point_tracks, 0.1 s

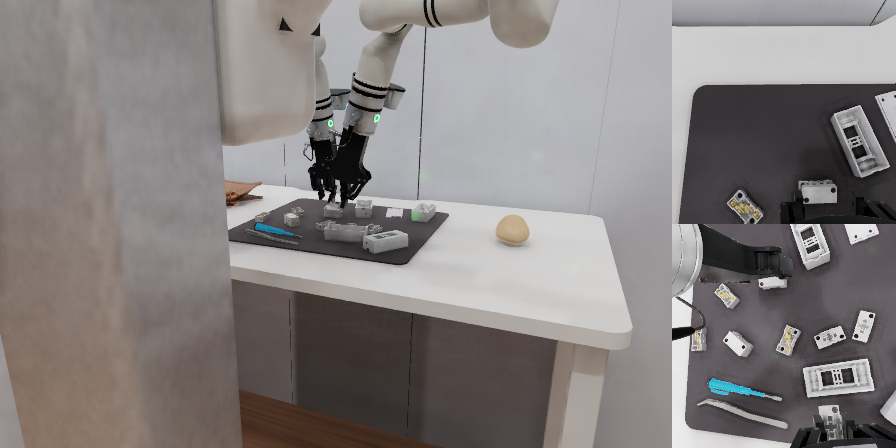R 5 -46 890, -23 85 46, 90 37 -22, 20. L -8 -67 1077, 13 85 51, 91 11 -41, 48. Camera 295, 0 -96 -28
0: (355.2, 137.0, 0.834)
1: (328.7, 195.0, 0.894)
2: (348.6, 202.8, 0.885)
10: (324.7, 142.8, 1.016)
11: (346.4, 195.1, 1.064)
12: (318.3, 192.4, 1.091)

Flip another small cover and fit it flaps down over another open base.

0: (357.6, 134.7, 0.836)
1: (333.2, 193.6, 0.895)
2: (347.1, 199.4, 0.888)
10: (323.3, 140.3, 1.011)
11: (345.1, 193.0, 1.059)
12: (316.4, 190.2, 1.087)
